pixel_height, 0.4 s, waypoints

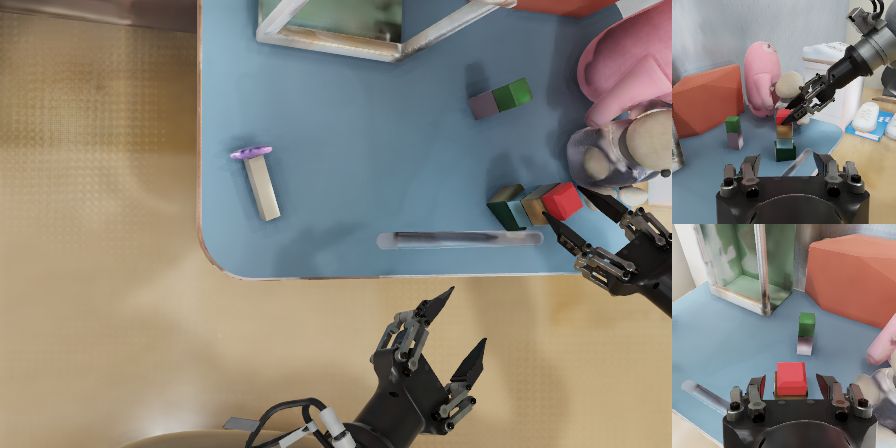R 545 604 61, -40 64 66, 85 -1 52, 59. L 369 555 -59, 76 34 55, 59 0 -81, 61. Camera 716, 39 92 5, 92 -39 0

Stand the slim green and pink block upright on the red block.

R595217142499501501501 L465320161500500500501
